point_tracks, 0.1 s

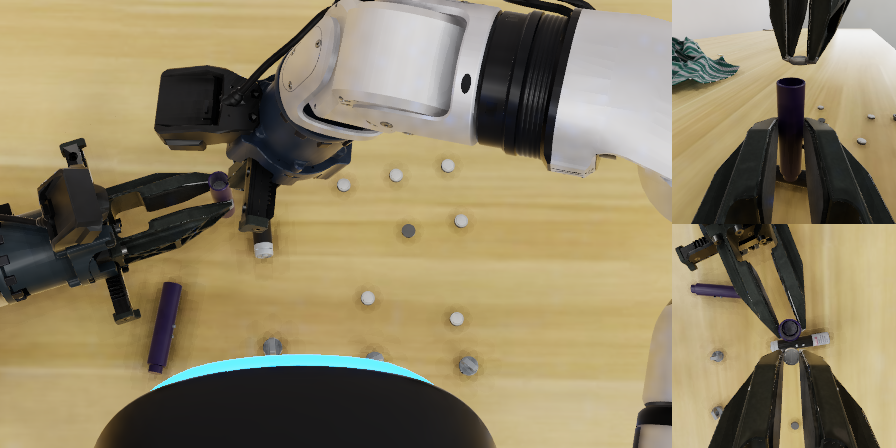R -54 -31 776, -38 26 89, 8 -95 31, 8. L -77 -17 814, 95 -30 10, 32 90 -28, 12. Camera 842, 1 -30 -95
0: (320.0, 103.2, 0.670)
1: (242.1, 194.3, 0.772)
2: (246.7, 150.2, 0.780)
10: (22.6, 255.7, 0.802)
11: (219.2, 220.5, 0.809)
12: (204.0, 173.6, 0.818)

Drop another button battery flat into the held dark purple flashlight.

0: (309.2, 104.5, 0.670)
1: (233.0, 191.8, 0.773)
2: (237.0, 154.3, 0.780)
10: (22.2, 255.4, 0.801)
11: (215.9, 211.3, 0.811)
12: (206.5, 182.2, 0.817)
